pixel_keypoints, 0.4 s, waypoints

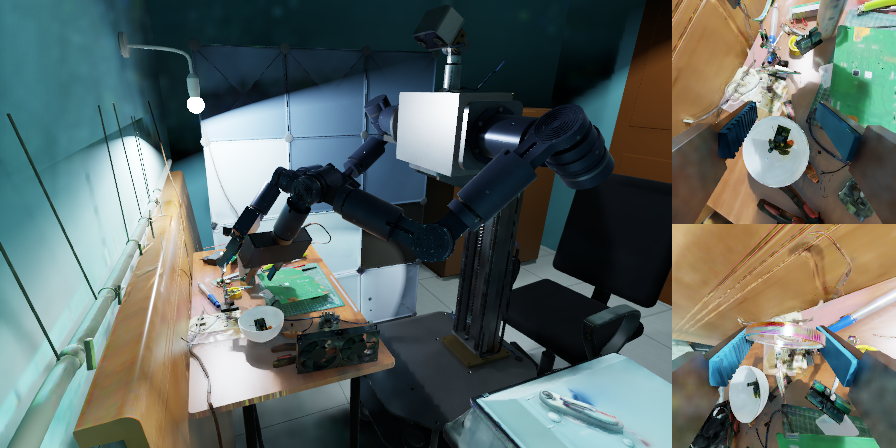R -314 110 1035, -47 83 -30, -21 22 95, 58. L -196 138 960, -44 68 58, 74 -9 66, 56. Camera 599, 0 -94 -34

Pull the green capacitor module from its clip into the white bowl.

R411505500388557520388560482 L440536505435577501412585505
